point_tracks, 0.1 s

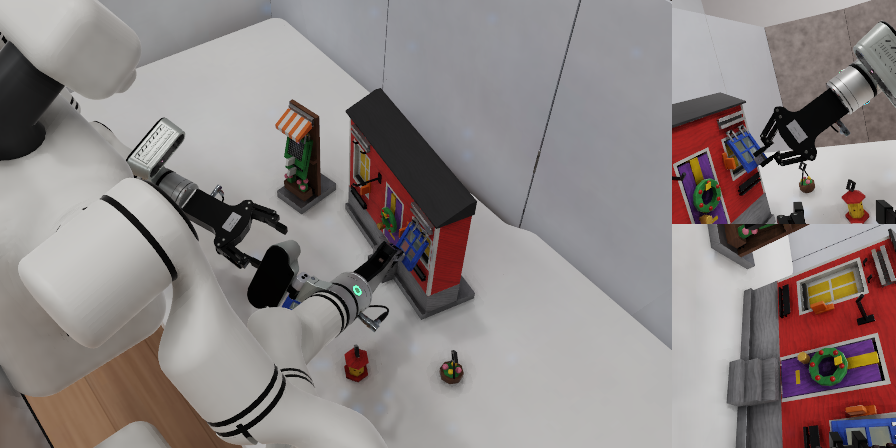R 81 47 1122, 48 -30 83, 41 -75 -51, 12. L -100 30 1148, 86 46 -22, -51 76 -40, 62. Camera 989, 0 -68 -73
0: (354.6, 287.8, 1.022)
1: (388.0, 264.9, 1.130)
2: (398.1, 248.4, 1.113)
10: (199.5, 207.4, 1.175)
11: (251.8, 266.4, 1.132)
12: (282.2, 223.2, 1.164)

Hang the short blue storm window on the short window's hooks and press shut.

0: (354.7, 287.8, 1.023)
1: (388.5, 264.1, 1.129)
2: (397.7, 249.1, 1.114)
10: (199.5, 207.3, 1.175)
11: (251.9, 266.5, 1.131)
12: (282.4, 223.0, 1.164)
